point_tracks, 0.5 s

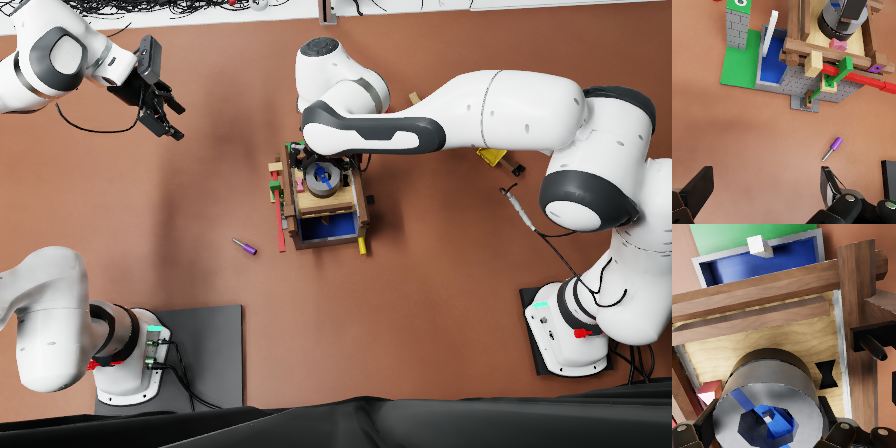R -30 -108 1075, -1 57 82, 100 5 -2, 81. L -350 -225 1045, 52 45 73, 16 78 -60, 88. Camera 1171, -1 -35 -94
0: (322.3, 141.2, 0.977)
1: (301.8, 177.0, 1.077)
2: (344.6, 178.9, 1.074)
10: (138.5, 90.8, 0.958)
11: (181.5, 141.5, 1.013)
12: (183.4, 110.4, 1.078)

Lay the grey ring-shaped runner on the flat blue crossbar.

0: (321.3, 141.7, 0.981)
1: (309.7, 177.9, 1.080)
2: (335.2, 179.0, 1.079)
10: (138.6, 90.8, 0.958)
11: (181.5, 141.6, 1.013)
12: (183.5, 110.4, 1.078)
